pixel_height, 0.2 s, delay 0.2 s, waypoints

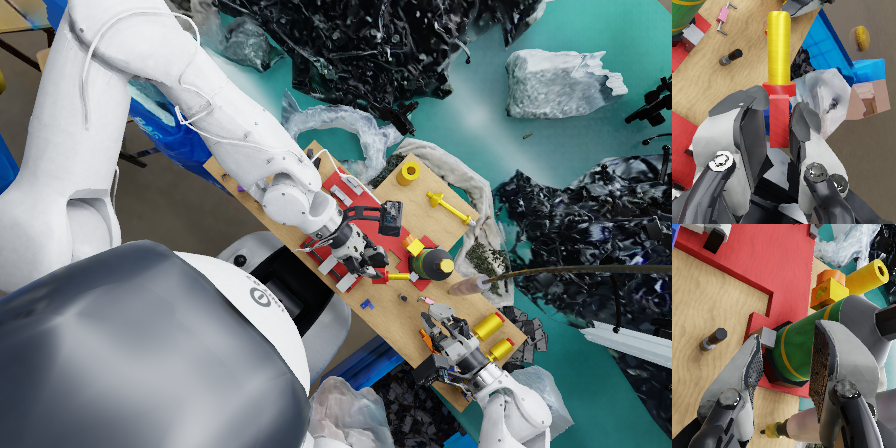R 206 793 -126, -57 38 73, 45 -60 66, 29. L 84 725 -34, 65 49 -58, -17 -65 -74, 11. Camera 985, 0 100 8, 100 0 0

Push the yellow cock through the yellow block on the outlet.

R418307203511505493499 L375269265490492499489
